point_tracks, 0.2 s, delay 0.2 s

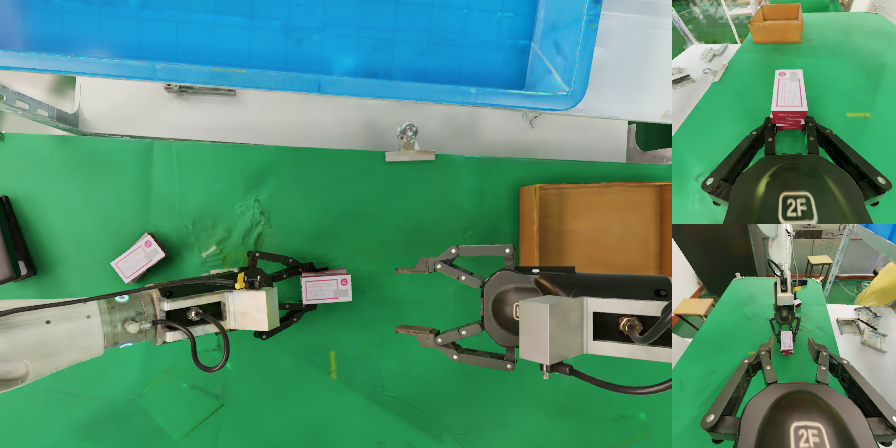R 75 83 490, -89 1 46, -1 -100 -1, 59. L -24 87 665, 79 -7 60, 8 100 2, 36. Camera 679, 9 1 -100
0: (523.3, 308.8, 0.435)
1: (404.8, 336.0, 0.491)
2: (404.1, 263.7, 0.490)
10: (245.7, 296.9, 0.593)
11: (321.5, 301.9, 0.666)
12: (318.5, 264.3, 0.665)

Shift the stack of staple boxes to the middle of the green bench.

0: (506.0, 295.2, 0.471)
1: (403.2, 322.1, 0.539)
2: (400.2, 257.4, 0.538)
10: (245.5, 296.9, 0.593)
11: (321.1, 298.4, 0.666)
12: (318.6, 267.6, 0.665)
